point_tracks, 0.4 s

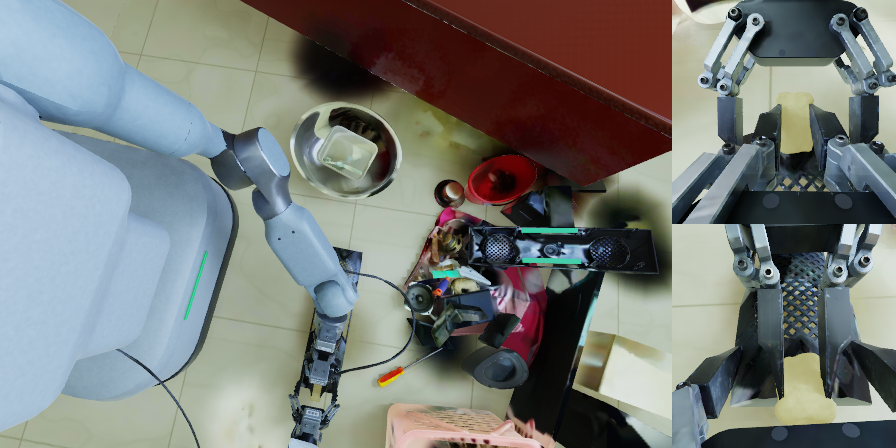R -45 408 889, 17 -66 74, 98 17 -7, 85. L -51 438 859, -17 93 32, -98 -19 5, 20. Camera 1002, 0 -19 -98
0: (309.1, 426.7, 0.801)
1: (300.1, 373.1, 0.893)
2: (338.5, 381.0, 0.885)
10: (323.5, 356.3, 0.820)
11: (308.6, 392.3, 0.860)
12: (324.0, 395.6, 0.858)

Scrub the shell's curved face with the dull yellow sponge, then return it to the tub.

0: (304.0, 425.8, 0.811)
1: (295.2, 373.4, 0.903)
2: (332.1, 380.7, 0.899)
10: (328.7, 332.3, 0.830)
11: (316.6, 369.5, 0.869)
12: (325.7, 371.5, 0.868)
